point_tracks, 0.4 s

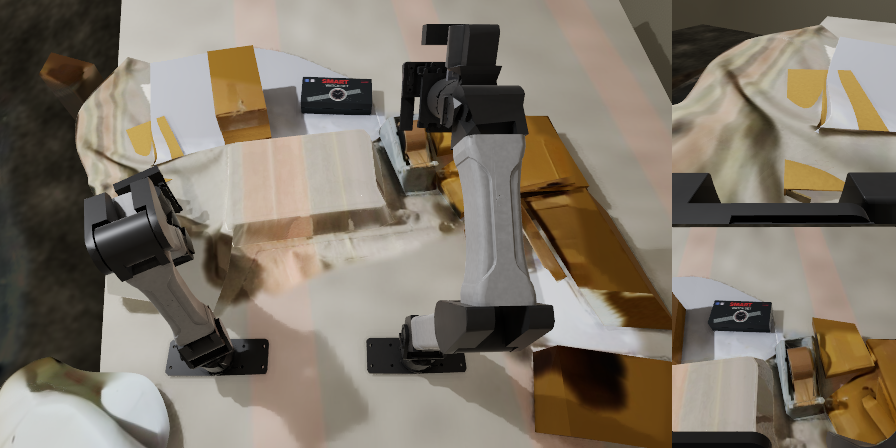R 159 -179 706, -4 -38 92, 100 -1 4, 73. L -429 -60 984, -50 -58 64, 85 -46 25, 30. Camera 866, 2 -46 -89
0: (449.2, 132.5, 0.595)
1: (401.7, 120.4, 0.704)
2: (455.5, 120.1, 0.708)
10: (169.4, 228.4, 0.907)
11: (167.2, 194.2, 0.990)
12: (147.0, 203.5, 0.977)

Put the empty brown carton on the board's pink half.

0: (449.2, 132.5, 0.595)
1: (401.7, 120.4, 0.704)
2: (455.5, 120.2, 0.708)
10: (167.3, 225.0, 0.911)
11: (165.6, 190.5, 0.993)
12: (145.3, 199.4, 0.980)
